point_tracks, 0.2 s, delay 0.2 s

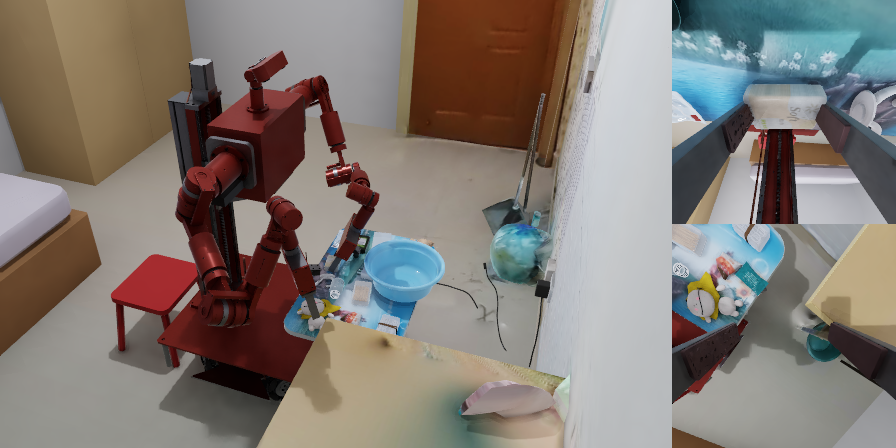R -68 207 1547, 23 82 52, 29 45 -84, 94. L -7 134 2045, -42 70 58, -20 55 -81, 58. Camera 1279, 0 -83 -56
0: (297.8, 267.0, 1.485)
1: (304.6, 291.0, 1.595)
2: (315.7, 315.6, 1.499)
10: (349.0, 238.9, 1.975)
11: (331.8, 269.5, 2.013)
12: (336.3, 255.9, 2.076)

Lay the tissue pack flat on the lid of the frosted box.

10: (356.1, 229.2, 1.969)
11: (339.2, 259.0, 2.013)
12: (342.3, 248.1, 2.064)
